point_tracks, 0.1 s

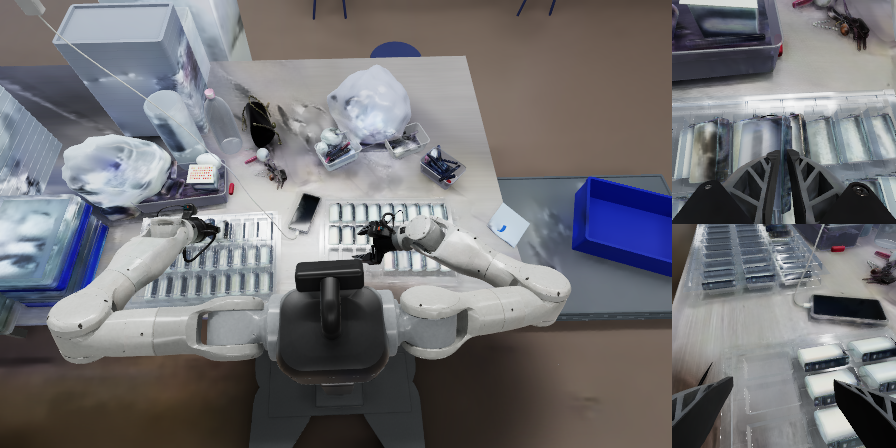R 77 71 1201, -73 17 67, 20 -88 43, 78. L -422 14 1226, 11 -9 99, 99 -1 -12, 6. Camera 1232, -2 -46 -89
0: (390.0, 240.7, 1.122)
1: (357.0, 259.6, 1.180)
2: (362.1, 232.2, 1.223)
10: (190.7, 232.2, 1.108)
11: (212.6, 228.2, 1.225)
12: (205.2, 228.3, 1.228)

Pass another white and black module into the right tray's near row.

0: (373.1, 241.8, 1.105)
1: (339.6, 260.1, 1.163)
2: (346.5, 232.3, 1.207)
10: (210.1, 235.0, 1.098)
11: (230.7, 231.3, 1.215)
12: (224.9, 230.9, 1.218)
